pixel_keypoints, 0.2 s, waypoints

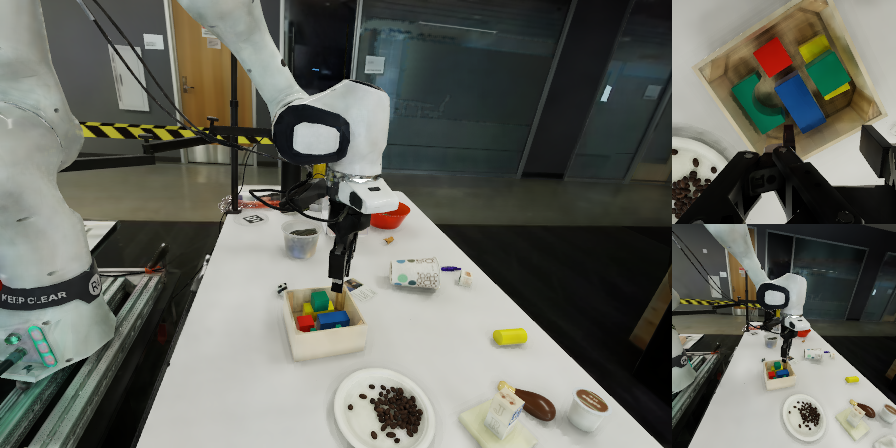R 9 106 623, -10 91 41, 24 -37 90, 53. Camera 463, 9 -91 -40

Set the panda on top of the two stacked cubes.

R496482526483581523498553525
